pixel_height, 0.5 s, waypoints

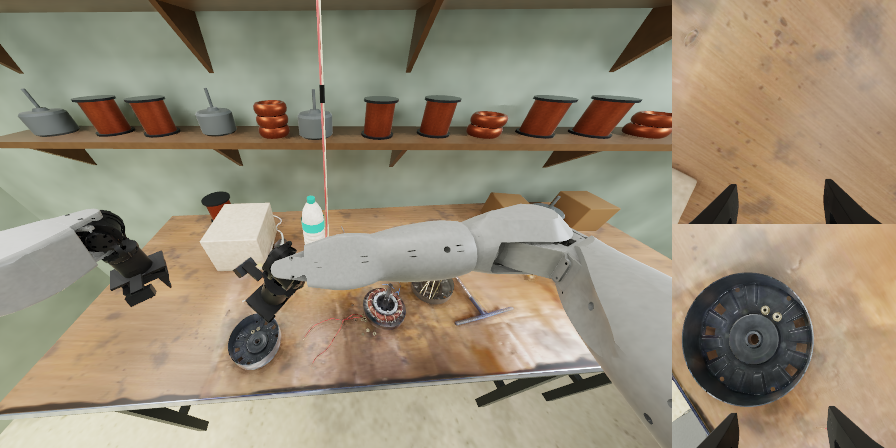R -175 485 256, -41 91 12, 48 10 87, 43. L -477 478 301, -1 100 0, -76 -1 -65, 42. Base. Camera 672, 0 64 77, 100 0 0

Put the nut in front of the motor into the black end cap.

R271304191500499500501 L159289193500499500501 B500500500
